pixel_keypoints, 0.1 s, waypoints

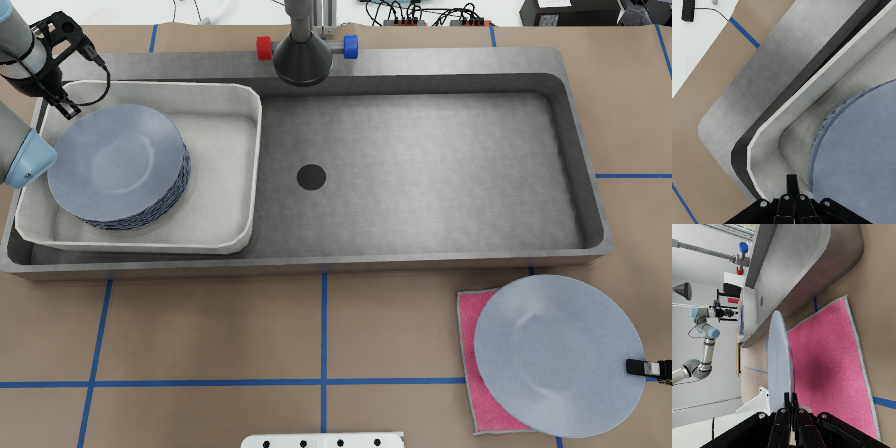R 450 216 651, -89 -1 45, 41 40 82, 4. L -507 -218 818, -19 19 96, 70 72 0, 0. Camera 801, 2 -35 -94

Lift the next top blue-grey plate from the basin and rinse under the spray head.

R882735500799712503796715497 L217301511248350509242342509
